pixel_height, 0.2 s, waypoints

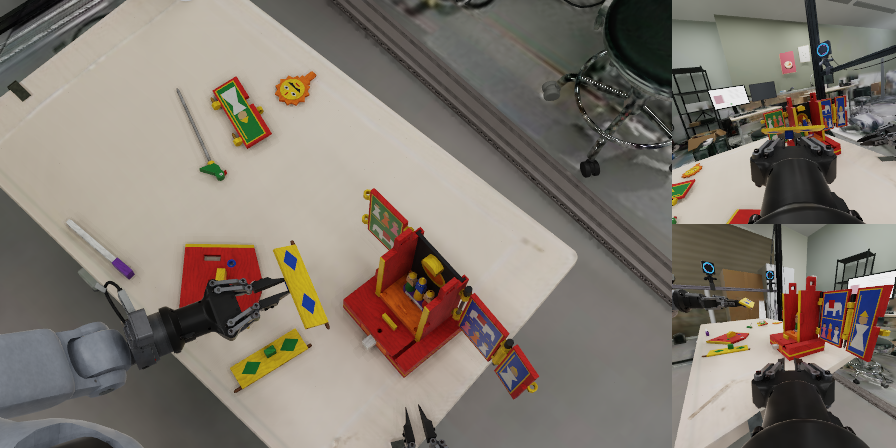R 120 1292 277, -18 21 96, 98 1 19, 20. L -73 1175 442, 91 7 40, 39 13 -91, 17. Camera 1335, 0 91 42, 100 0 0

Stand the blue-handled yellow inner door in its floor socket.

R414412043500500500499 L301297161469499482485
